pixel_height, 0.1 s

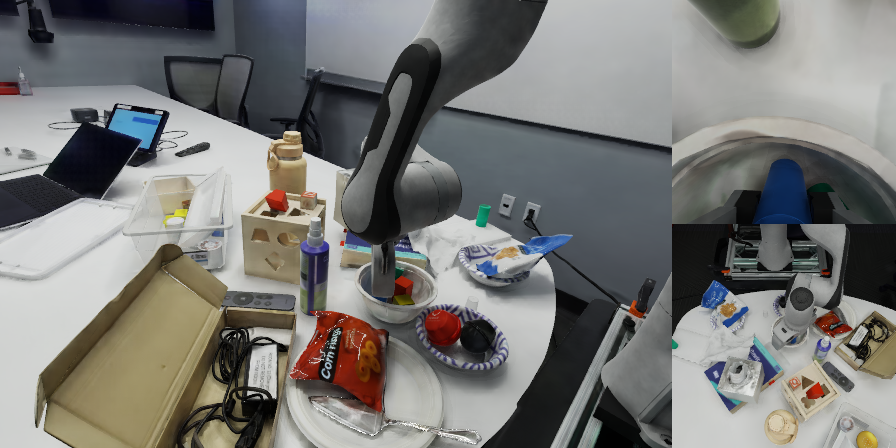R 109 408 581, 7 100 -2, 9 1 100, 26. Camera 459, 3 44 90, 100 -6 0

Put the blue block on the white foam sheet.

R382268085500500500493
